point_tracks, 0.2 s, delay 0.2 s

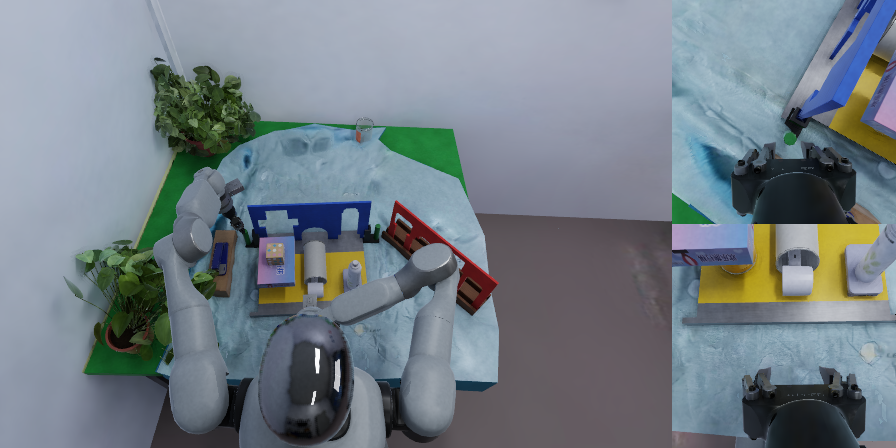R -74 352 1318, -2 30 95, 100 -4 4, 70. L -358 15 1512, 14 46 88, 55 71 -45, 37. Camera 1397, 1 -55 -84
0: (312.2, 328.8, 1.204)
1: (299.7, 331.5, 1.316)
2: (327.1, 330.1, 1.320)
10: (229.7, 212.6, 1.406)
11: (244.7, 233.4, 1.499)
12: (238.1, 222.6, 1.525)

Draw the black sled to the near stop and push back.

0: (312.1, 328.8, 1.204)
1: (299.5, 331.5, 1.316)
2: (327.1, 330.1, 1.320)
10: (229.2, 213.1, 1.403)
11: (244.4, 234.1, 1.495)
12: (237.6, 223.2, 1.522)
